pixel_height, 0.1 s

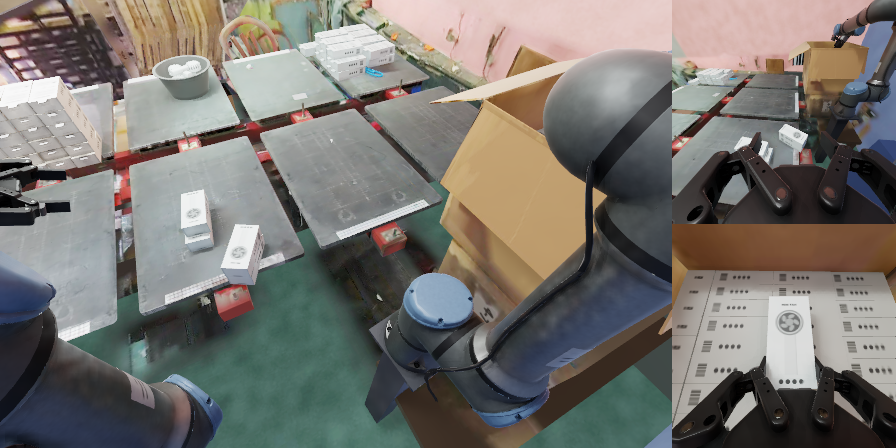R 660 468 557, -22 87 44, 89 0 46, 68. L -469 379 398, 76 44 48, 54 0 -84, 87. Camera 753, 0 77 64, 100 0 0

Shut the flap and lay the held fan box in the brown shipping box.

R624168286500499500520 L069190373500500500501
